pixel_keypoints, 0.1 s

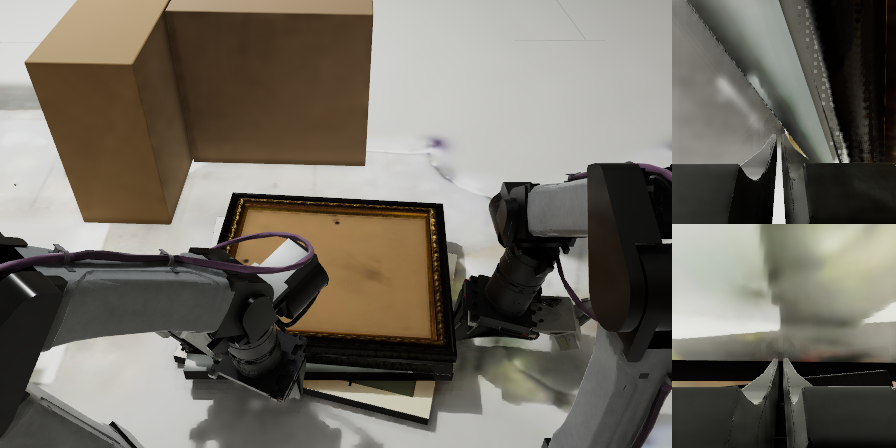R 169 155 839, -18 72 67, -16 65 -74, 3. L -58 212 768, 2 53 85, 41 -77 48, 3. Camera 698, 1 -73 -68

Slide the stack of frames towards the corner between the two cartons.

R626544531597620527596635532 L436644536448694527444713529
